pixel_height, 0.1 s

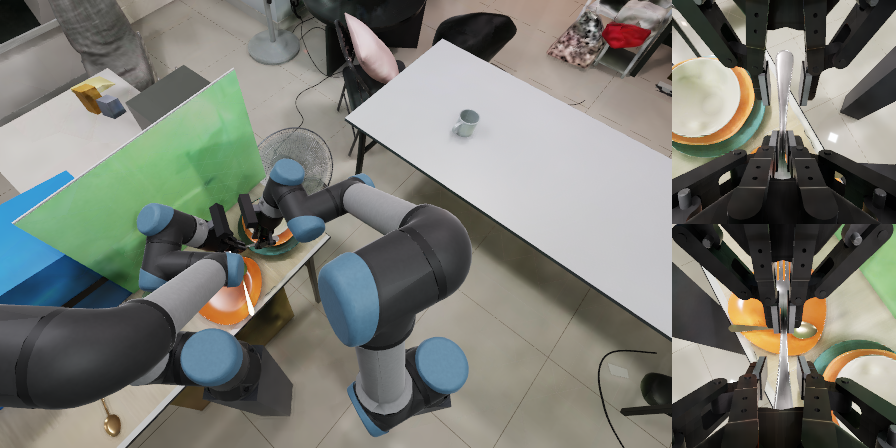R -215 979 493, -39 91 -16, -36 1 93, 28. L -269 986 474, 46 87 18, 37 0 -93, 7. Camera 1229, 1 87 49, 100 -1 0

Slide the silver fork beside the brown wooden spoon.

R259237261500500500499 L239246243500500500493
